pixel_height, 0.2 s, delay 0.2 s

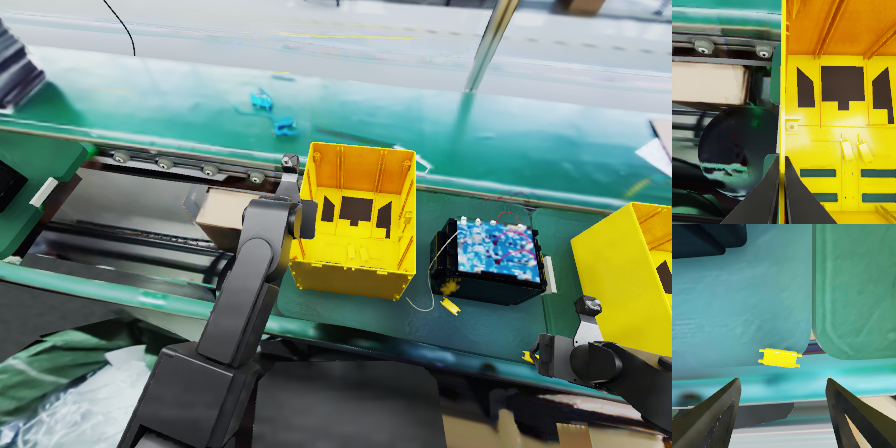R 396 608 49, 5 98 17, 97 0 -25, 64. L -83 513 303, 8 84 54, 99 0 -13, 3. Base. Camera 667, -1 88 48, 100 1 0

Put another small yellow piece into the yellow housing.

R550359055500501501502 L297215154500500500497 B500500500
